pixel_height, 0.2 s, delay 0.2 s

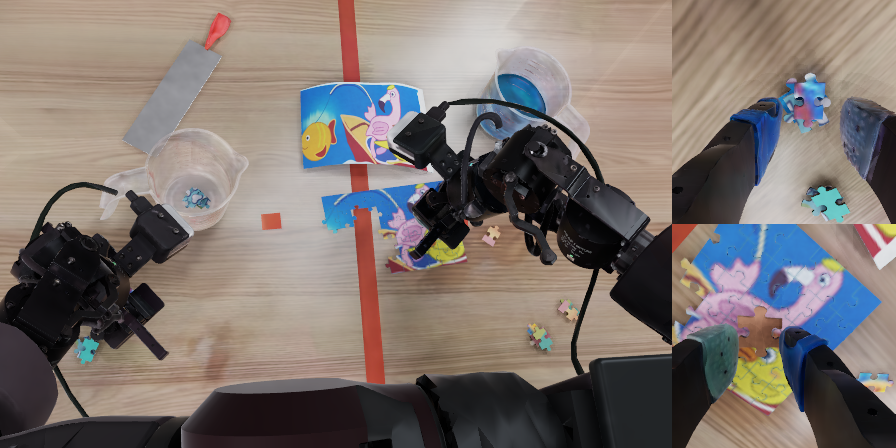R 242 813 300, -17 97 14, 63 0 77, 18. L -76 837 195, 15 98 14, 70 0 -71, 26. Camera 853, 16 93 32, 99 -17 0

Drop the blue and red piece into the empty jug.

R492219037500491498498 L125298016500500500499
